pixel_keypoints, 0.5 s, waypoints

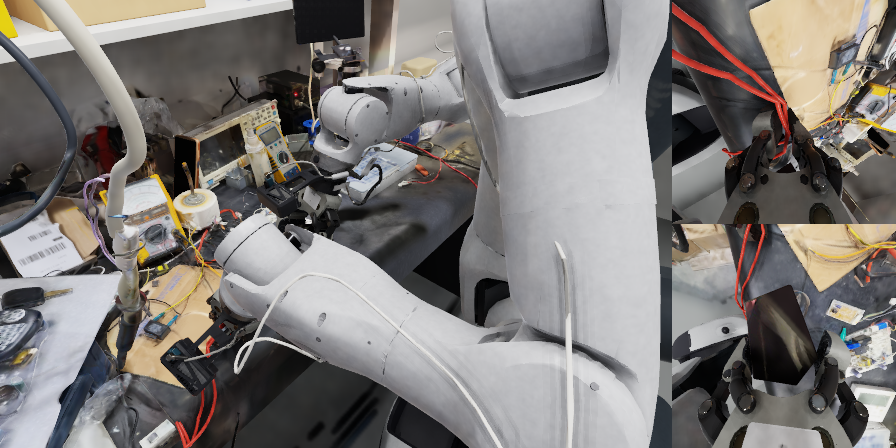R -63 39 731, -36 88 29, -63 -47 62, 91. L -184 171 660, -42 51 75, -72 -69 7, 0. Camera 562, 0 -79 -61

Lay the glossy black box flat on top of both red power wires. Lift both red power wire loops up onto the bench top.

R486439491473545507451515473 L404615501383650501391663501
